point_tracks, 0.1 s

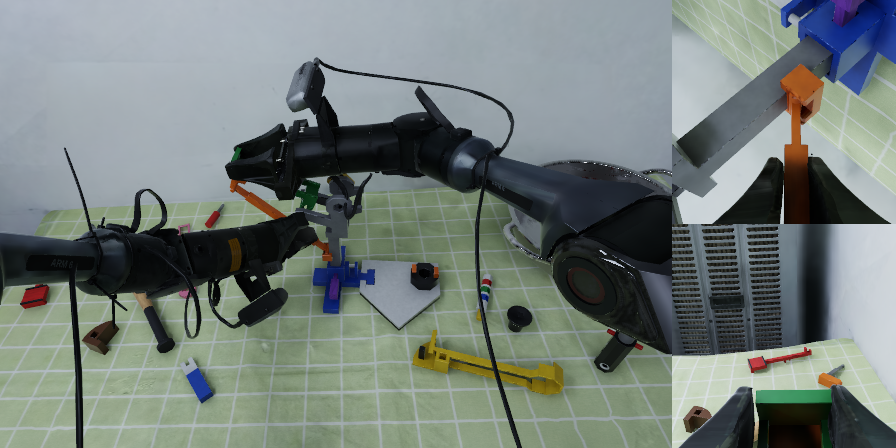R -120 -82 532, -98 6 20, 10 -70 70, 30. L -45 22 614, 64 -10 77, -65 46 60, 10. Camera 547, -7 -71 -70
0: (333.5, 150.7, 0.508)
1: (236.4, 171.8, 0.514)
2: (246.4, 148.7, 0.549)
10: (239.6, 251.1, 0.523)
11: (299.7, 243.2, 0.623)
12: (311.9, 234.4, 0.605)

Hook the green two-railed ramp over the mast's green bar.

0: (331.5, 151.7, 0.509)
1: (238.1, 166.0, 0.527)
2: (242.2, 156.6, 0.541)
10: (239.6, 251.2, 0.523)
11: (301.7, 241.8, 0.620)
12: (309.9, 235.8, 0.608)
